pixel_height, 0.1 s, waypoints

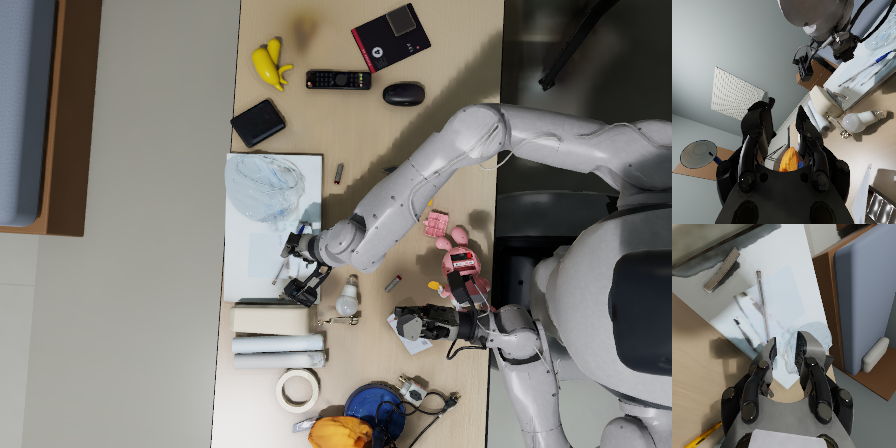R -94 1373 12, -58 81 -3, -74 -51 44, 25. L 142 1235 -127, -99 -8 13, 0 86 51, 27. Camera 1486, 1 100 5, 100 -1 0

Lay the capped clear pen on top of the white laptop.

done
